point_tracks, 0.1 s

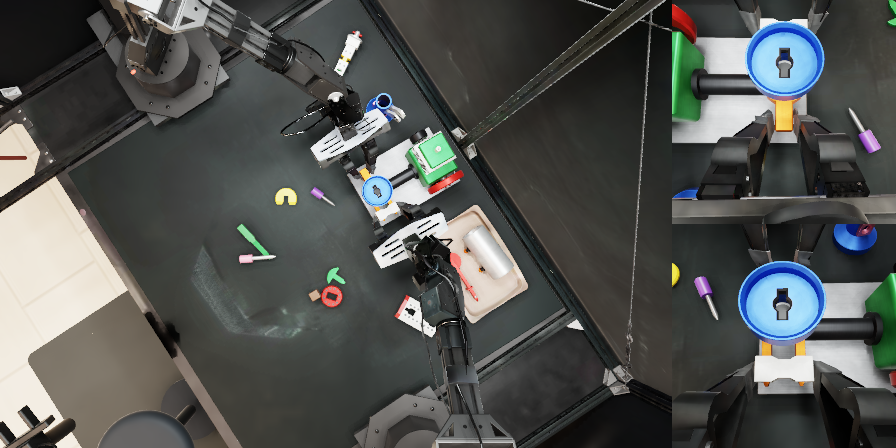R 105 -21 1006, -29 -45 84, 87 -49 3, 45. L 57 -103 1001, 27 51 82, -86 51 -3, 16. Camera 1059, 0 -4 -100
0: (413.0, 242.2, 0.904)
1: (374.1, 221.3, 1.005)
2: (402.2, 205.3, 1.006)
10: (349.6, 133.0, 0.903)
11: (356.9, 177.1, 1.000)
12: (372.3, 168.1, 1.001)

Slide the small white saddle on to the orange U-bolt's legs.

0: (409.4, 236.9, 0.904)
1: (380.7, 210.6, 1.005)
2: (389.3, 205.6, 1.005)
10: (349.4, 134.4, 0.903)
11: (360.4, 176.6, 1.000)
12: (369.0, 171.5, 1.001)
